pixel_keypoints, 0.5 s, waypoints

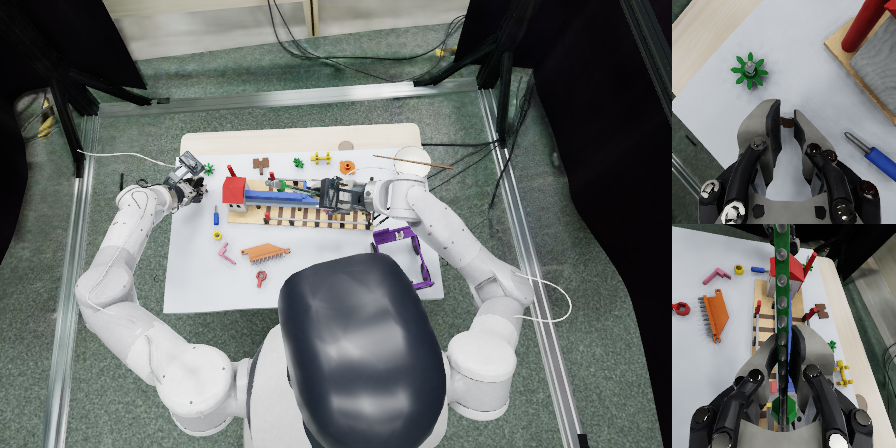R -55 -77 1097, -90 -7 42, 11 -99 5, 9. L -402 -117 1307, 40 -31 86, 75 65 -11, 10. Camera 1235, 0 -34 -94

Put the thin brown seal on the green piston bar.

R522458500478461500479450500 L342422322371418348367409344
